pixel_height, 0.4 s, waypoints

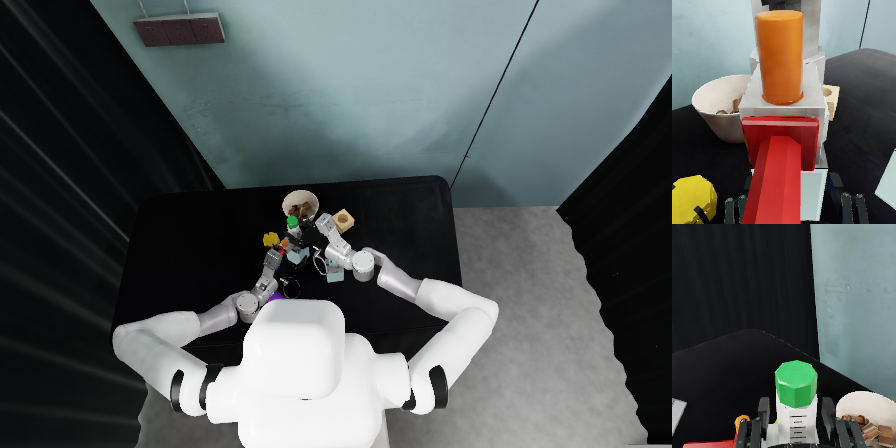R -121 1072 582, -80 18 58, 59 1 81, 50. L -133 1232 567, 48 30 83, 87 0 -50, 71. Camera 1296, 1 87 49, 100 -1 0

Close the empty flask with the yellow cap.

R309239225502510500501 L282264077499509501501
